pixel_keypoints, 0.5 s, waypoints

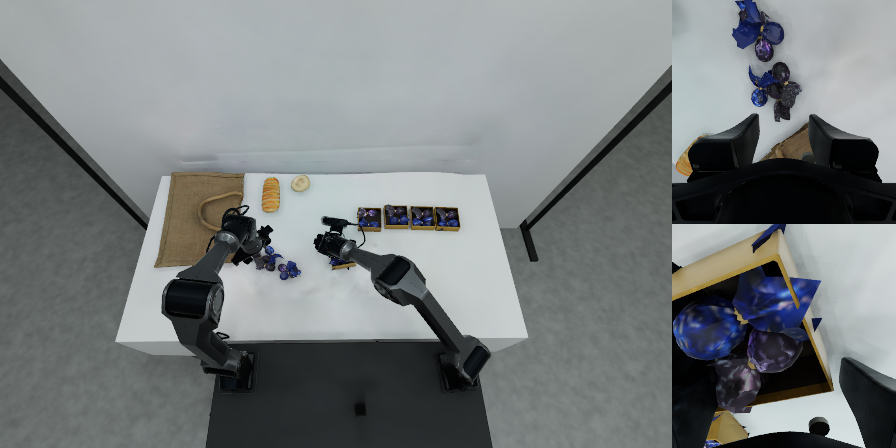R 3 75 1242, 9 8 99, -98 -17 10, 83. L -243 86 1075, -3 36 93, -66 69 -29, 47. Camera 1141, 0 -48 -88

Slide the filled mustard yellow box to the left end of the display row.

R505505518518508520492507514 L414523501412555499430529502
